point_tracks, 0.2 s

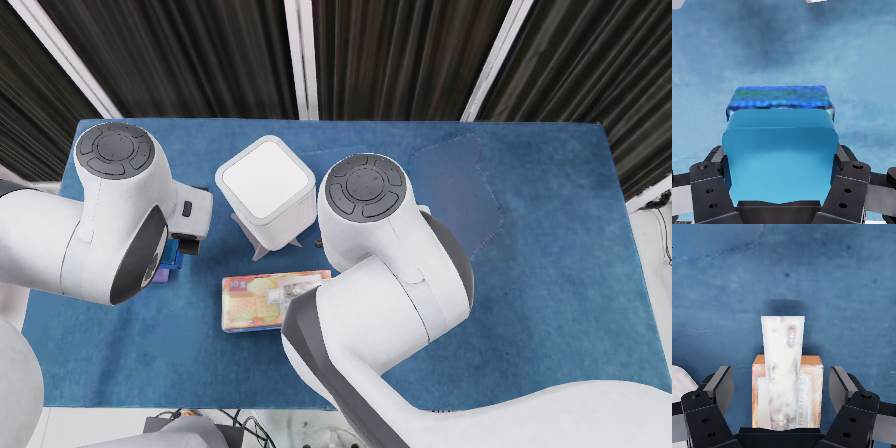R 33 71 688, 3 32 95, 10 94 -32, 64. L -293 31 731, -25 31 92, -6 94 -34, 56. Camera 864, 0 -36 -93
0: (359.3, 250.2, 0.575)
1: (354.3, 244.3, 0.702)
2: (360.6, 297.9, 0.675)
10: (146.0, 219.4, 0.621)
11: (151.5, 265.8, 0.718)
12: (160.4, 221.5, 0.744)

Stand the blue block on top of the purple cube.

0: (311.3, 254.2, 0.602)
1: (313.1, 251.9, 0.729)
2: (316.5, 303.3, 0.699)
10: (111.0, 215.0, 0.639)
11: (123.8, 251.4, 0.741)
12: (127.8, 231.3, 0.754)
